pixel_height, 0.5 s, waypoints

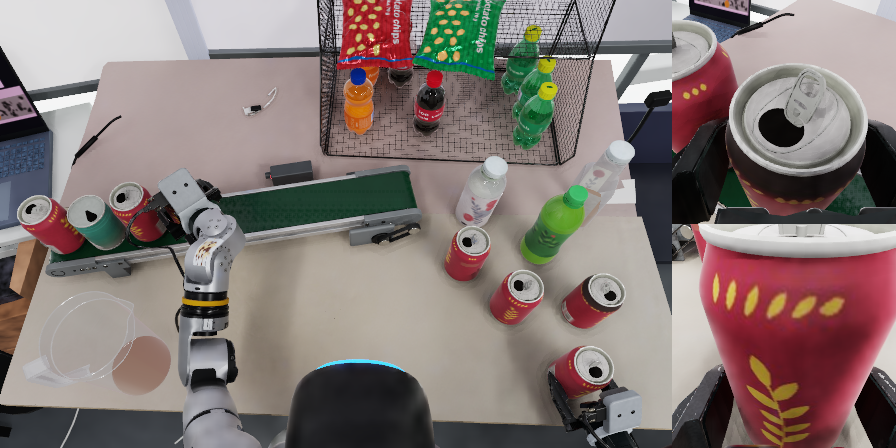R 345 816 158, -23 24 94, 97 2 23, 66. L -296 693 434, -60 37 71, 77 1 64, 66. Camera 853, -4 88 47, 100 4 0

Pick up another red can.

R573371050500491500484 L179195160501500501515
